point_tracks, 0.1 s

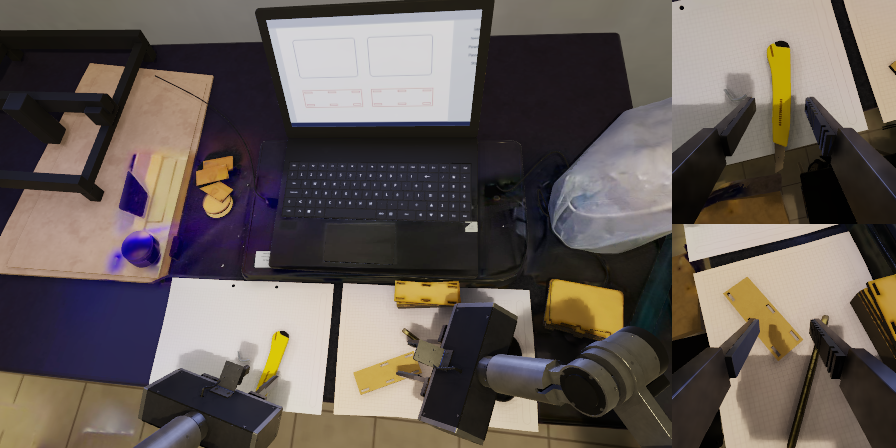R 111 204 735, -41 16 90, 38 -86 33, 42. L -120 236 753, 29 -5 96, 93 25 -27, 43. Camera 809, -15 -41 -90
0: (460.5, 367.2, 0.628)
1: (402.8, 379.1, 0.725)
2: (416.3, 339.7, 0.745)
10: (217.7, 408.4, 0.639)
11: (276.5, 383.5, 0.745)
12: (240.5, 370.2, 0.762)

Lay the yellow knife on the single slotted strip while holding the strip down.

0: (460.2, 368.7, 0.631)
1: (406.8, 368.8, 0.735)
2: (412.2, 353.1, 0.743)
10: (218.6, 409.4, 0.643)
11: (275.0, 383.7, 0.750)
12: (242.5, 371.9, 0.765)
